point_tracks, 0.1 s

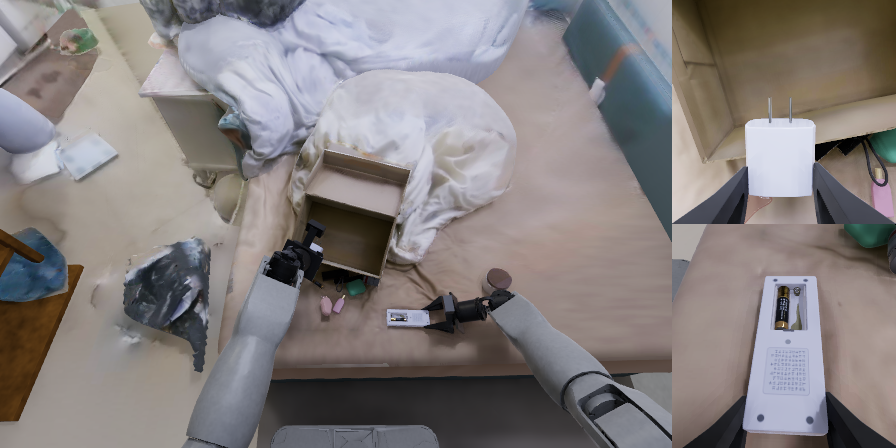R 264 274 966, -85 29 44, -2 -85 53, 46. L -71 84 906, 21 -6 98, 87 46 -16, 39. Base. Camera 976, 0 -54 -84
0: (469.0, 310.9, 0.914)
1: (428.6, 329.6, 0.949)
2: (425.0, 307.1, 0.984)
10: (295.5, 262.4, 0.789)
11: (319.4, 260.1, 0.901)
12: (300.9, 249.8, 0.911)
base: (0.000, 0.000, 0.000)

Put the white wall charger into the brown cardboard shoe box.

0: (469.1, 311.2, 0.915)
1: (428.5, 327.7, 0.953)
2: (425.6, 309.8, 0.982)
10: (300.7, 251.8, 0.814)
11: (319.9, 250.6, 0.929)
12: (303.9, 244.6, 0.936)
